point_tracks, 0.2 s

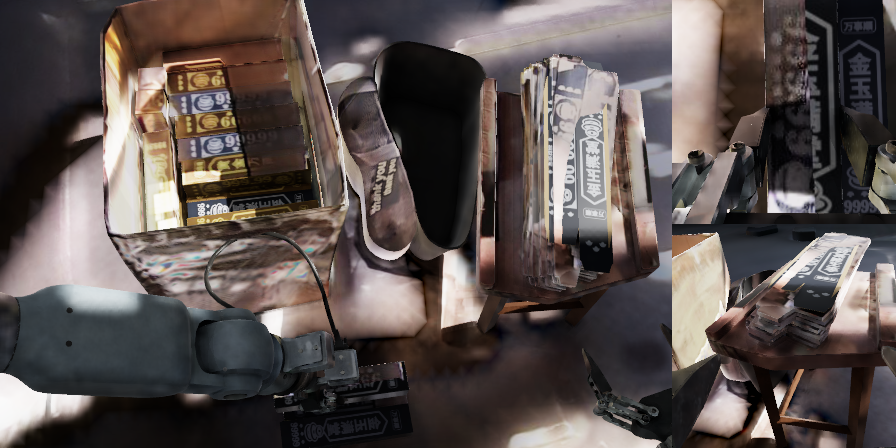R 340 134 850, -29 -74 61, 95 -27 13, 101. L 8 240 1066, 43 31 85, 13 91 -40, 41. Camera 1215, 0 -40 -92
0: (681.1, 428.7, 0.777)
1: (575.6, 351.3, 0.842)
2: (667.7, 322.0, 0.858)
10: (304.1, 374.8, 0.964)
11: (344.2, 406.1, 1.054)
12: (338.9, 365.3, 1.078)

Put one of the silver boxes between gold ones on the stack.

10: (304.0, 380.7, 1.001)
11: (342.1, 409.1, 1.092)
12: (337.2, 372.1, 1.115)
